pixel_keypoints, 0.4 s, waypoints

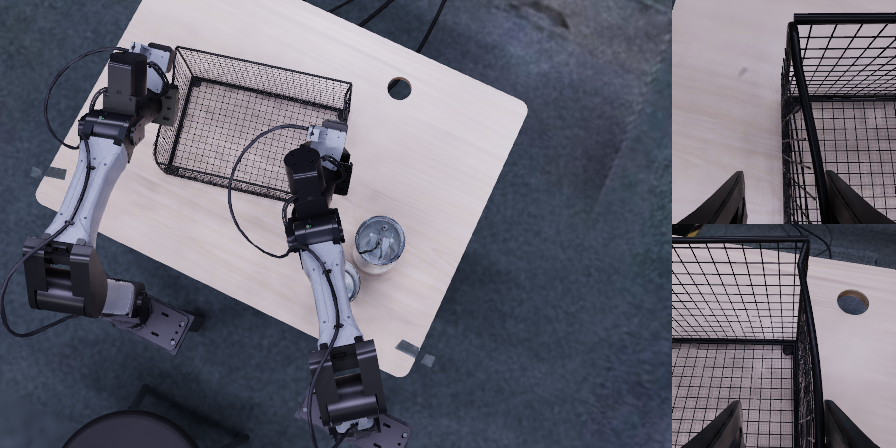R -14 -138 1376, 15 -66 73, 98 20 -2, 41. L -310 -240 1401, 14 -41 90, 97 22 -5, 41. Camera 1496, 0 -16 -99

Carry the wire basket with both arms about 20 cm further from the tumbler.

R482446498488380498499383498 L305327499334301499324298498
